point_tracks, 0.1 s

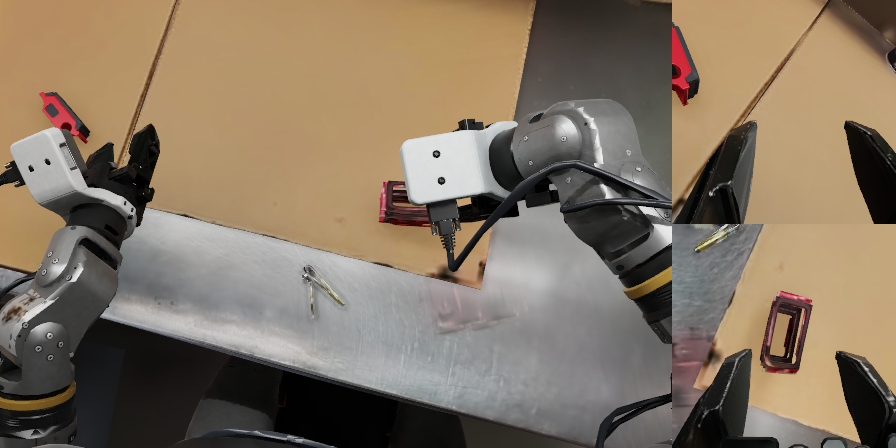R 93 -35 627, -43 13 89, -15 -99 7, 49. L -204 -79 681, 5 -75 66, 87 -29 -39, 48. Camera 721, 0 -23 -97
0: (528.5, 156.8, 0.520)
1: (444.6, 222.6, 0.625)
2: (432.3, 147.9, 0.630)
10: (93.7, 235.6, 0.601)
11: (155.0, 131.1, 0.667)
12: (102.4, 154.6, 0.694)

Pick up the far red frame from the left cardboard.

0: (537.2, 166.1, 0.511)
1: (452.1, 221.7, 0.621)
2: (430.4, 146.8, 0.615)
10: (101.2, 229.7, 0.604)
11: (145.4, 129.6, 0.680)
12: (91.5, 159.1, 0.698)
